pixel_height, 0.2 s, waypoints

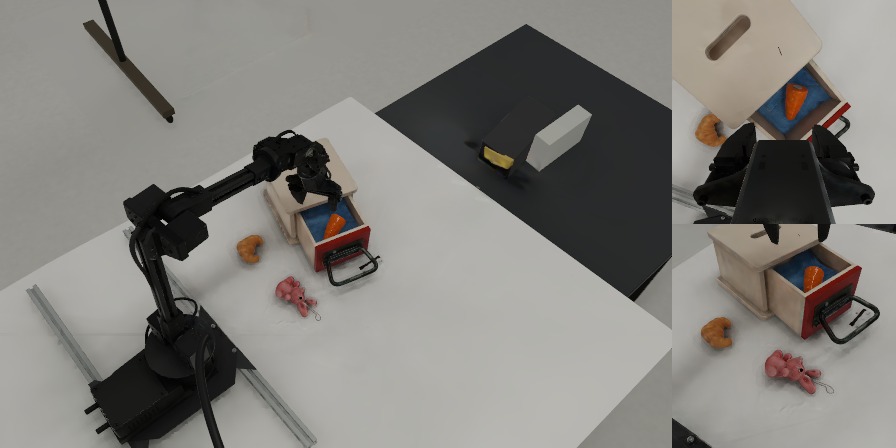R -33 840 683, 12 98 16, 94 -7 -32, 56. Camera 1005, 0 80 60, 100 0 0

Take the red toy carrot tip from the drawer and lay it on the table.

R326204159501491501500
